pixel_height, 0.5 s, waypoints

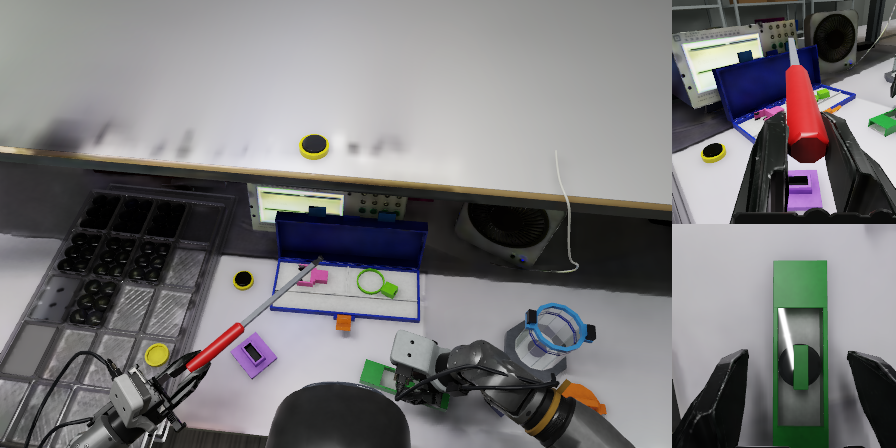R 122 769 235, -47 87 15, 32 2 95, 56. L -190 669 227, 72 -5 70, 70 6 -71, 18. Camera 820, 1 82 58, 100 -1 0

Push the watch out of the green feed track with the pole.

R405385016500501499498 L199362151500500500482
